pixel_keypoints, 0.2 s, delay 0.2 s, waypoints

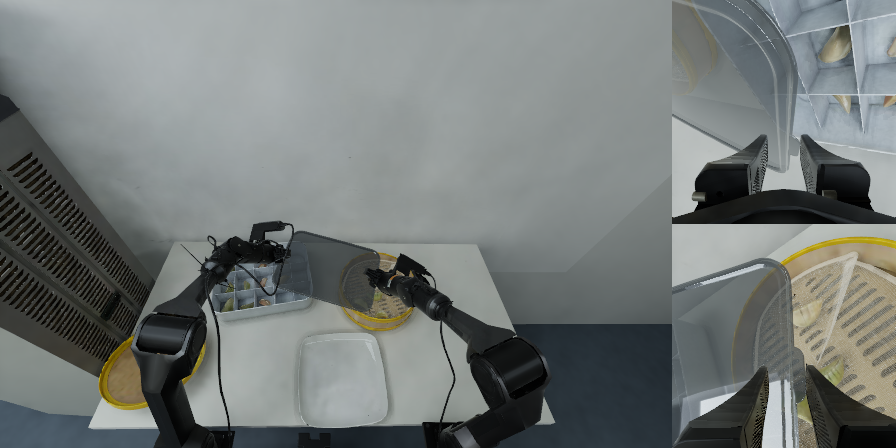R 126 172 899, -26 9 96, 85 50 18, 28. L -170 95 922, 41 12 91, -91 8 40, 28. Camera 897, 3 -68 -73

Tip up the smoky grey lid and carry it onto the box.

R533568499509562493520569496 L399556485421558486431555492
